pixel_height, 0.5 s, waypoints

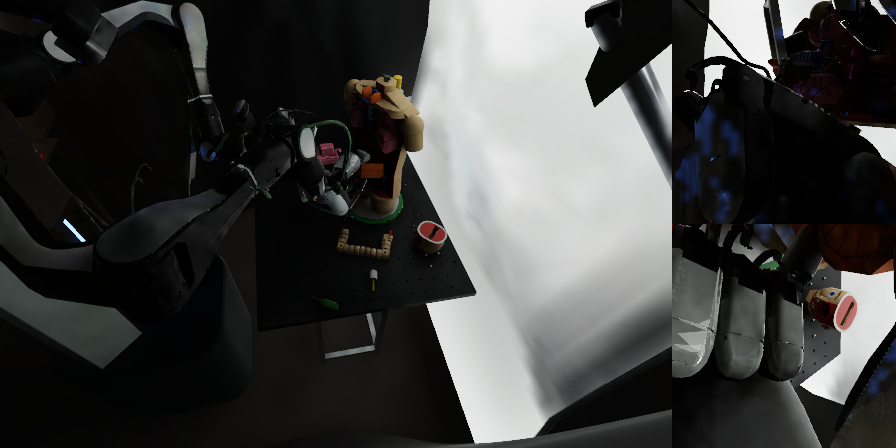R 49 482 568, 97 5 25, 3 -100 7, 40, tips 51 111 75, 54 47 80, 28 80 14, 41 79 -2, 54 79 -14. L -154 368 616, 13 -99 0, 99 13 -10, 51, tips 38 -113 76, 38 -36 79, 23 -73 15, 37 -72 0, 52 -72 -12. Camera 630, -1 76 65, 100 2 0

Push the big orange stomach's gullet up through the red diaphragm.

R365168153501496499484t500500500 L262111262499499501505t500501500i500499500l500500500
